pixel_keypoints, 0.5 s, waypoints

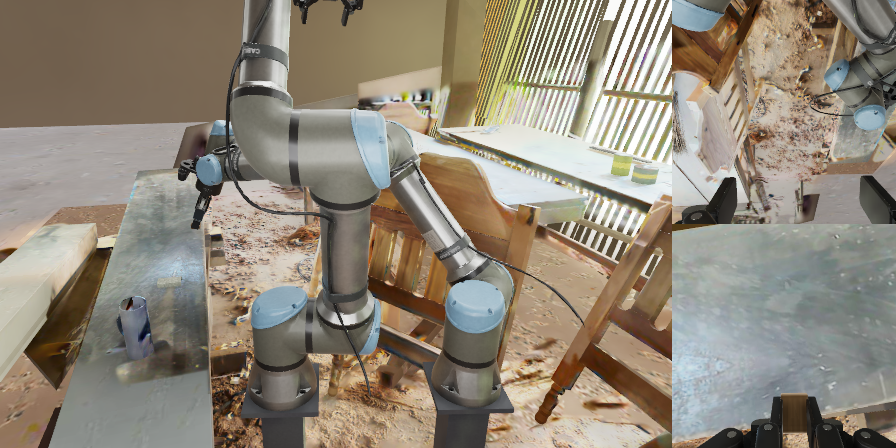R -423 -2 1422, -39 85 36, -9 -42 90, 19. L -28 -451 1054, -20 52 83, -96 6 -27, 88. Camera 1151, 0 -93 -36

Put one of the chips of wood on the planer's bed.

R362447502350501508352497496 L498133500465199501509203499
